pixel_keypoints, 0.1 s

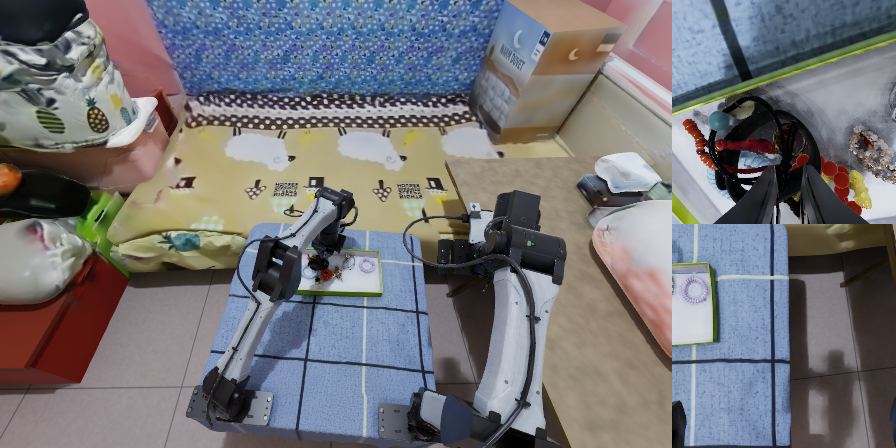R 277 79 642, 3 17 99, 100 7 -4, 98. L -35 101 961, -12 67 73, 93 33 -14, 14. Camera 869, 2 -63 -78

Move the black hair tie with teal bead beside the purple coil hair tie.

R653550500 L493511500493548501485544499
